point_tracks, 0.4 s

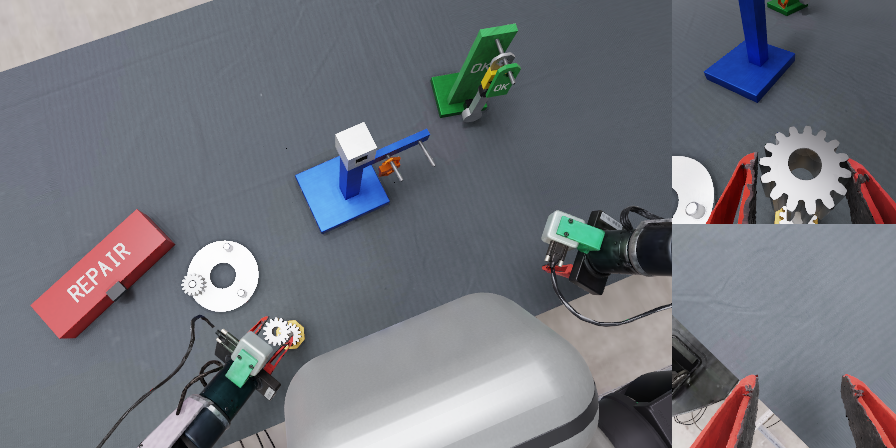R 332 47 722, -34 6 94, 40 -89 21, 40. L -91 168 729, 53 -58 62, 80 59 -14, 42. Camera 919, 0 -22 -97
0: (625.0, 254.7, 0.609)
1: (547.0, 272.6, 0.716)
2: (559.0, 237.2, 0.728)
10: (224.3, 394.9, 0.655)
11: (292.7, 345.0, 0.725)
12: (261.3, 320.2, 0.733)

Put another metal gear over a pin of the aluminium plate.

0: (625.0, 254.8, 0.609)
1: (547.0, 272.7, 0.715)
2: (558.9, 237.3, 0.728)
10: (209.6, 368.9, 0.697)
11: (258.6, 309.5, 0.770)
12: (248.1, 303.6, 0.772)
